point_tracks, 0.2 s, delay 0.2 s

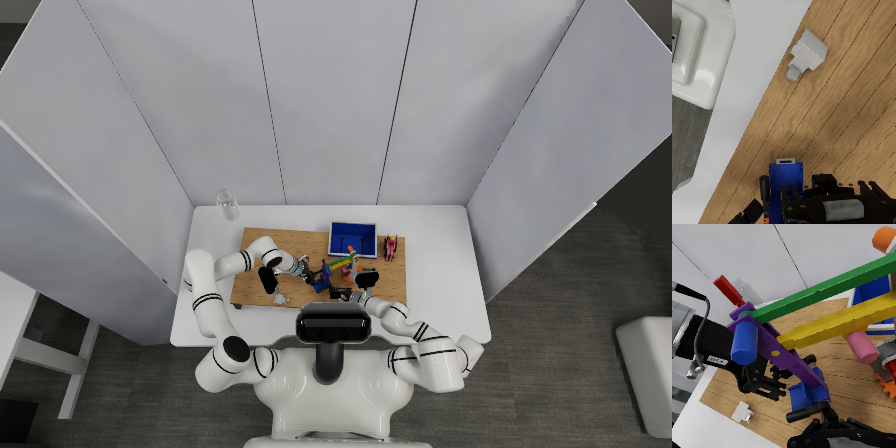R -15 235 1418, -59 -9 80, 81 -4 59, 0. L -90 184 1436, 31 31 90, -45 -78 42, 10. Camera 1510, 2 -48 -87
0: (352.7, 297.9, 1.321)
1: (329.6, 290.1, 1.412)
2: (334.2, 289.4, 1.424)
10: (298.0, 268.1, 1.328)
11: (309.4, 271.5, 1.442)
12: (313.0, 278.5, 1.429)

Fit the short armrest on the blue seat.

0: (352.7, 298.0, 1.321)
1: (329.6, 290.2, 1.412)
2: (334.1, 289.4, 1.424)
10: (297.3, 270.0, 1.328)
11: (310.4, 273.5, 1.440)
12: (312.7, 278.1, 1.431)
